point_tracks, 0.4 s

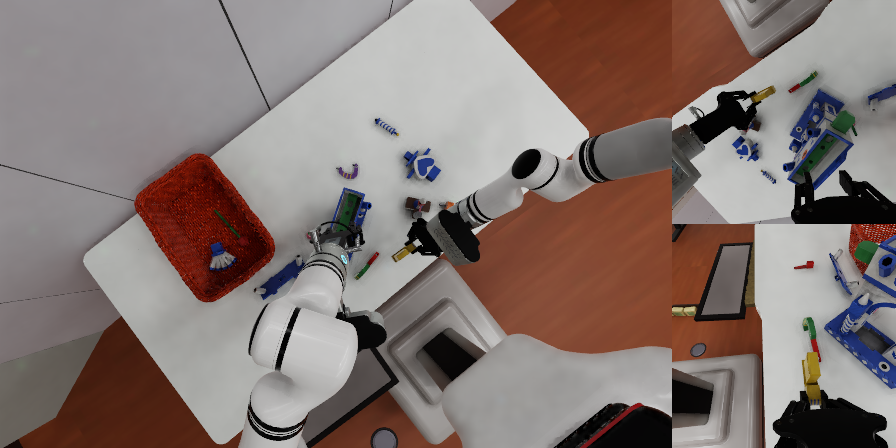R 176 50 761, -40 38 83, -59 -80 9, 16. L 10 14 605, 14 -27 95, -96 21 20, 39. Camera 825, 0 -9 -100
0: (448.7, 225.8, 0.661)
1: (417.8, 252.0, 0.759)
2: (408.2, 239.4, 0.763)
10: (331.1, 255.8, 0.491)
11: (325.9, 234.9, 0.611)
12: (357.0, 228.4, 0.599)

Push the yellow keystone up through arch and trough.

0: (448.7, 225.9, 0.661)
1: (415.7, 249.3, 0.760)
2: (410.4, 242.2, 0.762)
10: (325.7, 269.1, 0.486)
11: (324.8, 245.0, 0.606)
12: (351.8, 230.5, 0.588)
